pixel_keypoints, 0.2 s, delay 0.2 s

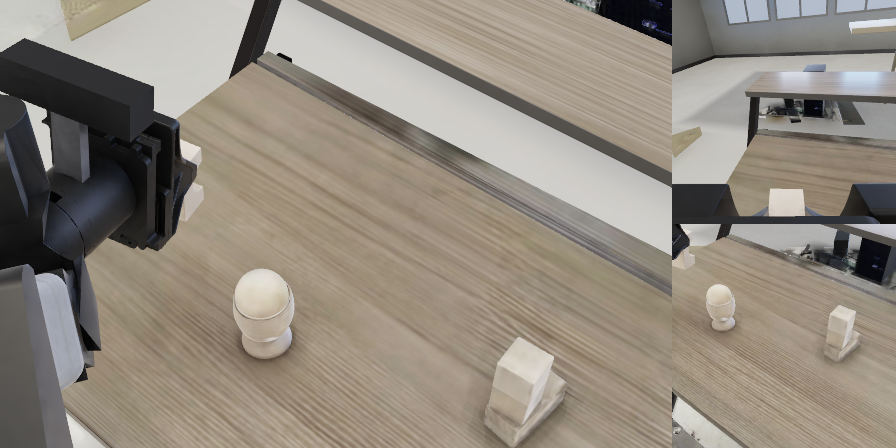R -130 -42 672, 39 -55 74, 91 36 -21, 26. Camera 593, 0 -67 -74

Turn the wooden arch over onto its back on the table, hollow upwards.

R228585541308430523346456526
